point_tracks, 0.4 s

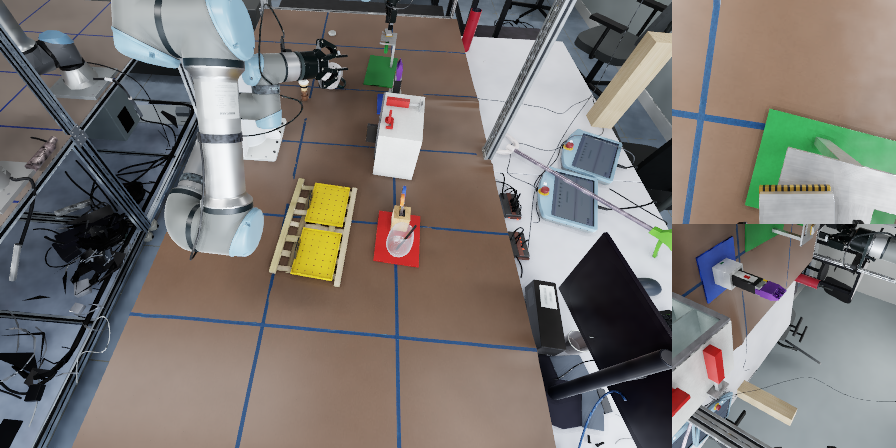R 22 -501 1068, 81 -30 51, -4 -88 -47, 33. L 259 -972 1683, -3 57 82, 7 82 -57, 72. Camera 1014, 1 -57 -82
0: (310.5, 65.3, 1.007)
1: (343.4, 71.9, 1.080)
2: (343.0, 53.1, 1.055)
10: (393.1, -2.0, 1.584)
11: (390.5, 29.9, 1.657)
12: (387.4, 20.8, 1.709)

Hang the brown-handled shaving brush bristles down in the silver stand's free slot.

0: (310.5, 65.3, 1.007)
1: (343.5, 71.9, 1.080)
2: (343.0, 53.1, 1.055)
10: (382.8, -1.2, 1.521)
11: (375.8, 31.5, 1.592)
12: (373.8, 21.6, 1.643)
